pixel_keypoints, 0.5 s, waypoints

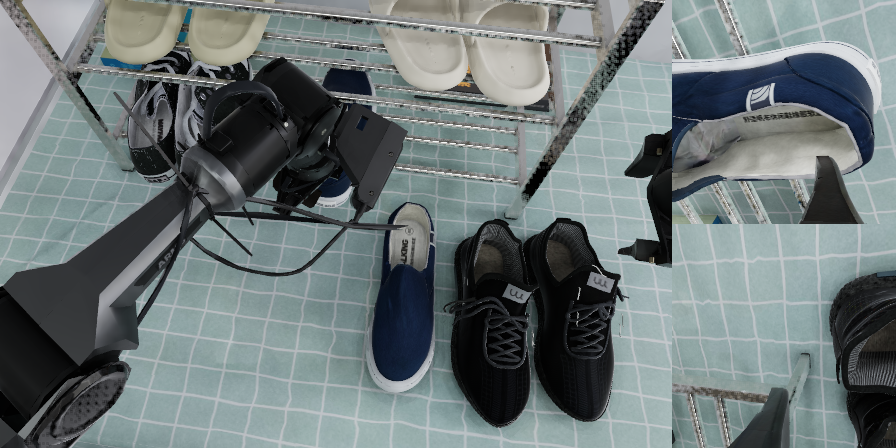R 350 -15 566, 1 19 98, -18 97 -18, 89. L -27 -63 616, 2 13 99, -46 88 -11, 45. Camera 690, 0 -46 -89

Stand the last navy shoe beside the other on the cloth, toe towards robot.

R867440500802412501795552499 L481404625470477594490423603
